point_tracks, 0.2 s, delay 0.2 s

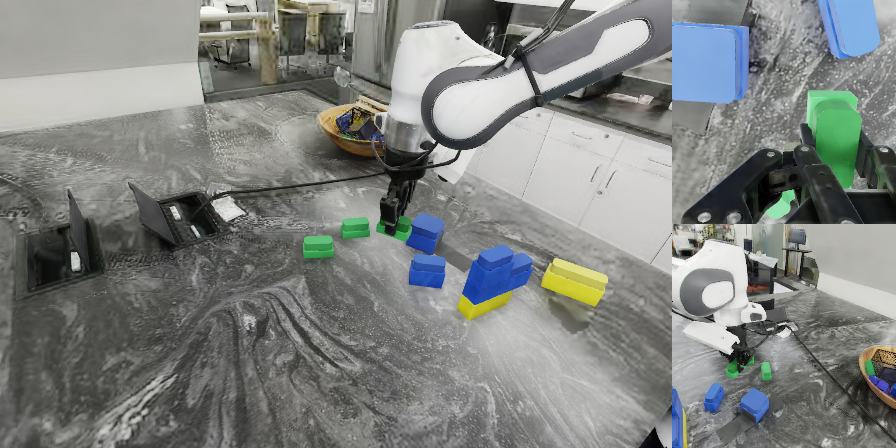R 113 1 709, -5 81 58, -48 49 -73, 31. Camera 499, 4 -82 -57
0: (404.2, 169.0, 0.640)
1: (398.9, 218.3, 0.728)
2: (389.4, 231.2, 0.691)

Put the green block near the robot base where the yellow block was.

0: (362.3, 183.7, 0.626)
1: (358.9, 236.4, 0.702)
2: (355.7, 242.3, 0.687)
